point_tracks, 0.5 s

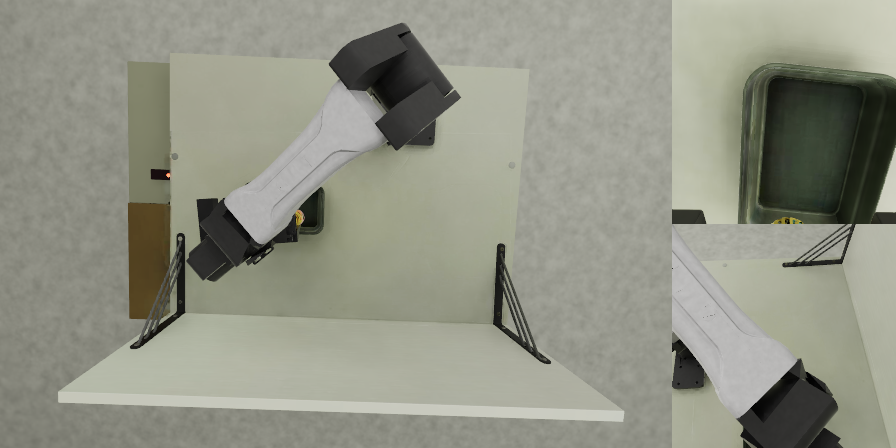R -78 -13 633, -1 -8 100, -7 -99 -8, 30. Camera 717, 1 8 -100
0: (288.1, 221.6, 0.513)
1: (297.4, 230.2, 0.635)
2: (295.5, 204.7, 0.631)

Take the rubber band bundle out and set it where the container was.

0: (336.9, 225.2, 0.507)
1: (340.5, 230.0, 0.628)
2: (334.2, 208.0, 0.624)
